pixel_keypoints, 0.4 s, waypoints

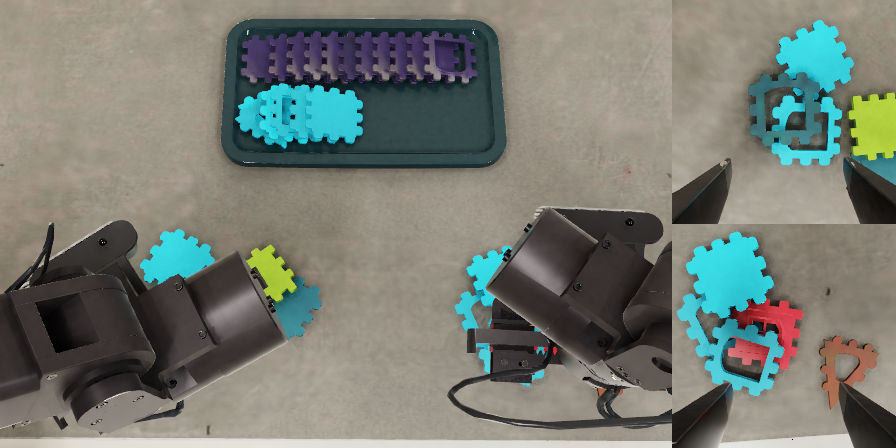R 183 97 651, 5 18 98, 100 4 -6, 63. L -128 90 658, -6 3 100, 84 -53 7, 65. Camera 701, 0 -37 -93

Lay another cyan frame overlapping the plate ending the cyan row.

R735684497657666504768702490 L313696497387622498290713498
